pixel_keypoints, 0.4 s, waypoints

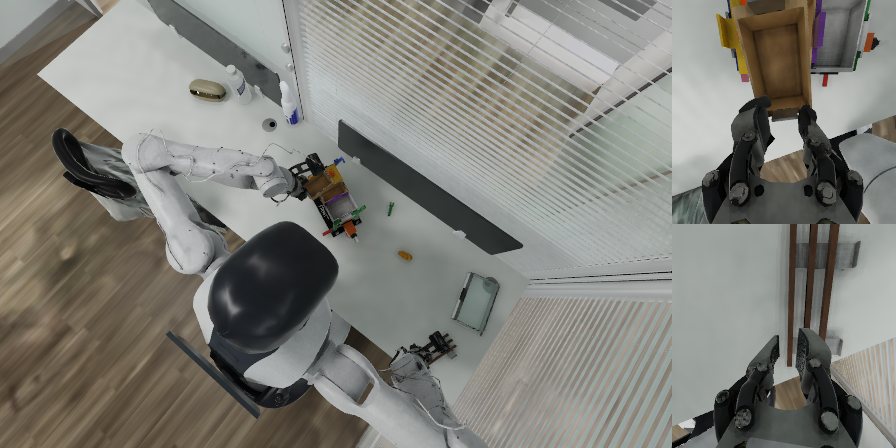R 331 490 1179, 44 9 89, 52 79 -33, 19. L -109 -121 1092, 33 5 94, 49 85 -21, 29. Camera 1312, 1 -22 -98

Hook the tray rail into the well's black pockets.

R580706500582682501590700498 L481465494494477499492470493
